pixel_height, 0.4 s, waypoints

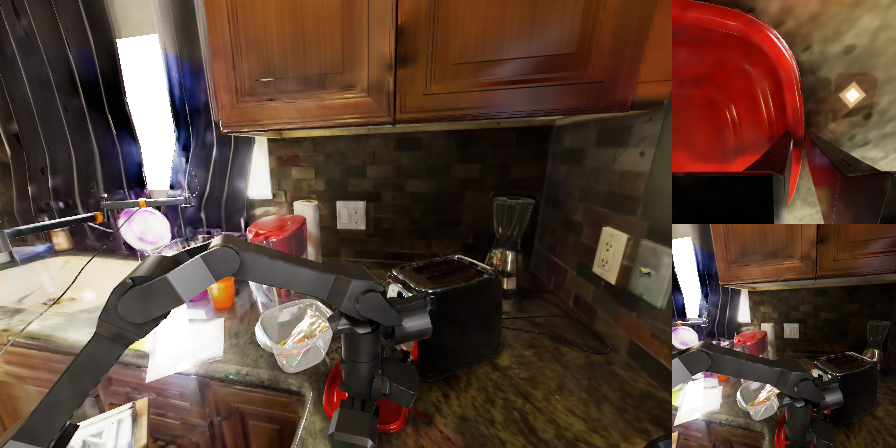R 28 433 342, 0 100 0, -23 0 -97, 8. Camera 449, -1 26 96, 100 3 0

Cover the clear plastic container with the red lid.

R360391087500508501492
